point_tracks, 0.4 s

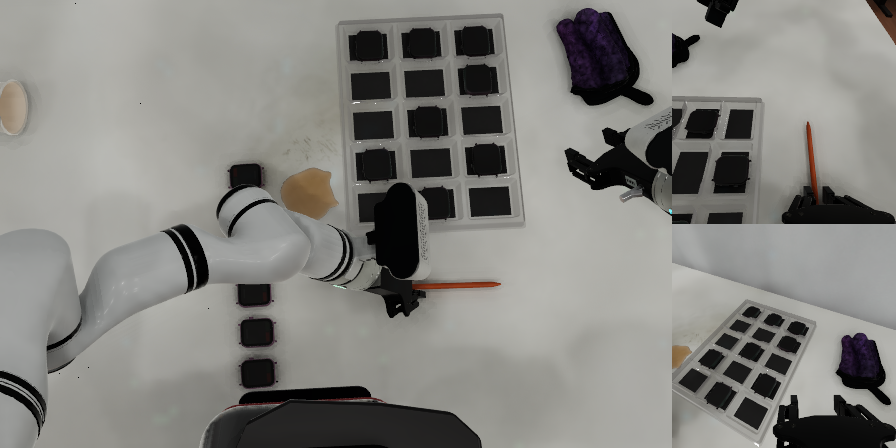R 300 -88 950, -30 -34 89, 88 -47 11, 45. L 99 76 1024, 46 19 87, 3 97 -23, 16. Camera 1033, 0 -23 -97
0: (662.1, 178.7, 0.843)
1: (571.1, 161.4, 0.946)
2: (618.2, 135.6, 0.953)
10: (374.9, 271.7, 0.920)
11: (416.1, 299.5, 1.020)
12: (414.5, 270.6, 1.029)

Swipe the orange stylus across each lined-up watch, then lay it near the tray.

0: (662.0, 178.9, 0.843)
1: (571.1, 161.6, 0.946)
2: (617.8, 136.0, 0.953)
10: (373.5, 268.8, 0.904)
11: (415.4, 297.5, 1.004)
12: (413.8, 267.7, 1.012)
